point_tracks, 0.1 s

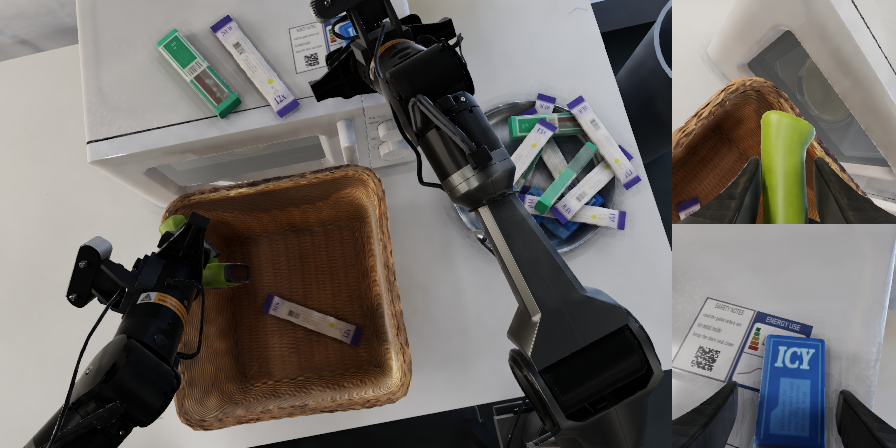R 38 -206 663, -17 -42 89, 91 -42 -3, 61. L -178 23 663, -1 -50 86, 47 -77 -44, 31. Camera 889, -10 -21 -97
0: (394.3, 66.0, 0.556)
1: (336.7, 63.9, 0.664)
2: (399.3, 34.4, 0.662)
10: (158.5, 307.5, 0.559)
11: (193.3, 226.9, 0.651)
12: (178.2, 259.4, 0.674)

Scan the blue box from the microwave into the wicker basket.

0: (392.3, 68.6, 0.572)
1: (337.3, 64.1, 0.680)
2: (397.6, 36.1, 0.677)
10: (158.5, 307.4, 0.559)
11: (188.6, 237.0, 0.658)
12: (182.7, 249.8, 0.667)
